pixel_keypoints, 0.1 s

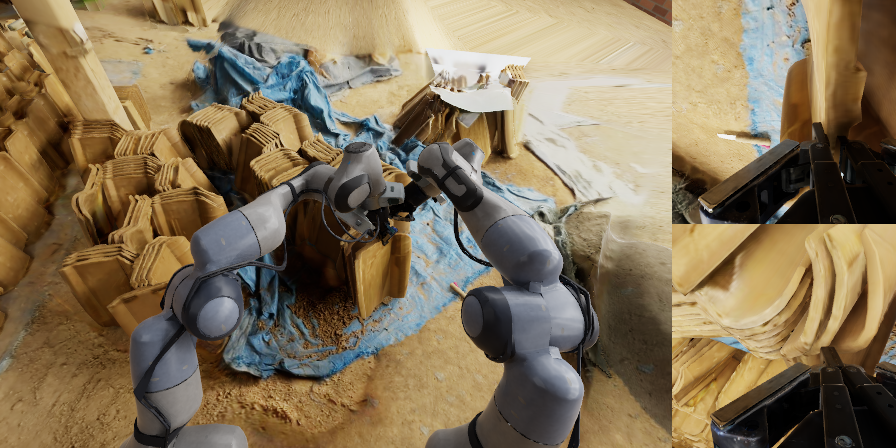R 160 -21 1051, -62 54 56, 46 84 -30, 0. L 150 53 1003, 28 70 66, -58 -43 69, 9. Camera 1113, -1 -66 -75

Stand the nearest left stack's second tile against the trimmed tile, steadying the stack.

R572465523544493522547500522 L539483499545520498550524504
